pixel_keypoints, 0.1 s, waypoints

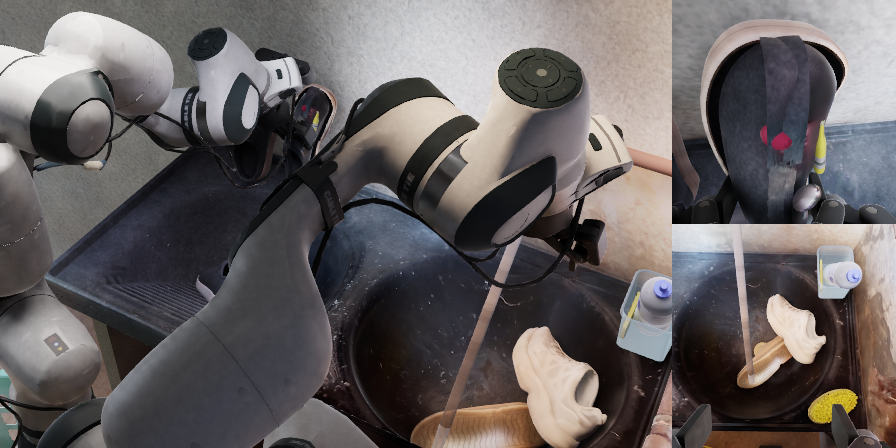R 238 33 994, 20 44 87, 87 32 -36, 89. L -74 -162 1604, 37 34 87, 80 37 -48, 56. Camera 1085, 0 -76 -65

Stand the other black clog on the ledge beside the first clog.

R700471500655518500746565499 L435336504468378512454369499
